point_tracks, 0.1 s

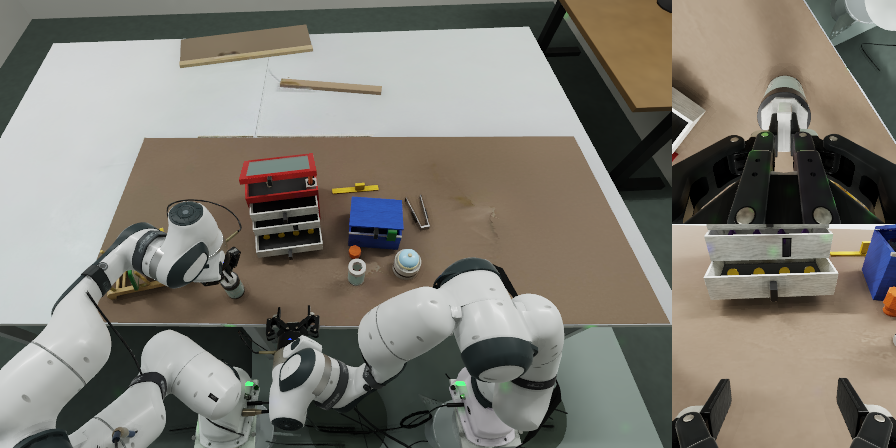R -122 248 1083, -4 -53 85, 100 -5 2, 83. L -313 152 1064, 0 51 86, -64 66 -39, 12. Camera 1130, -1 -51 -86
0: (292.1, 341.3, 0.981)
1: (276.8, 309.6, 1.082)
2: (312.1, 307.6, 1.083)
10: (215.4, 258.9, 0.961)
11: (223.0, 280.8, 1.058)
12: (231.5, 272.7, 1.070)

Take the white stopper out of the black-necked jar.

0: (292.1, 341.5, 0.981)
1: (276.8, 309.7, 1.082)
2: (312.2, 307.7, 1.083)
10: (244.6, 255.8, 0.950)
11: (250.5, 276.6, 1.050)
12: (256.7, 272.8, 1.056)
